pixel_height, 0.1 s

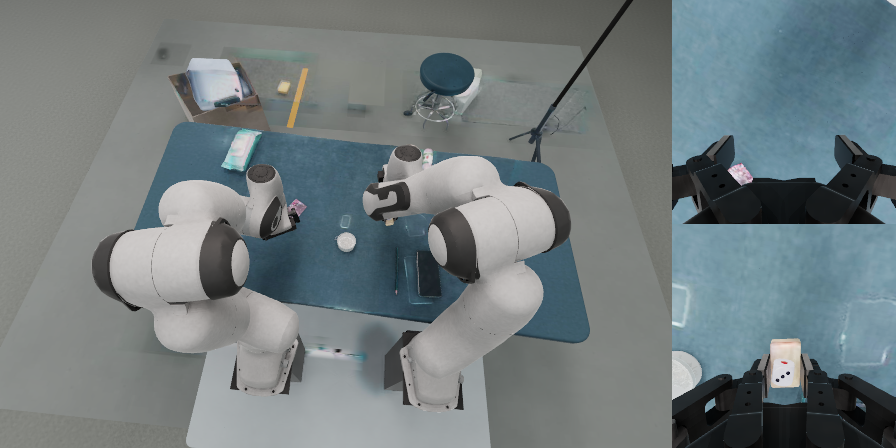R 190 1075 592, -1 100 -3, 99 1 11, 24. L -177 1065 526, 0 100 0, -92 0 -40, 85. Camera 1168, 1 89 46, 100 -1 0

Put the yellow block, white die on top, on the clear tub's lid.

R371224095503501499476 L279233104500500500499
